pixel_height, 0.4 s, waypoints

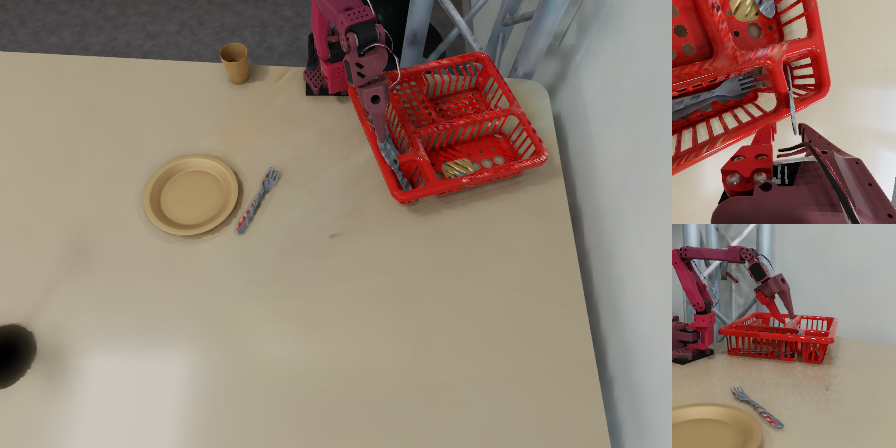R 75 630 492, 20 84 -50, -2 -51 -86, 20. Camera 740, 0 89 45, 100 0 0

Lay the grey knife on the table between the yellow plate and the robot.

R384138103497500499499
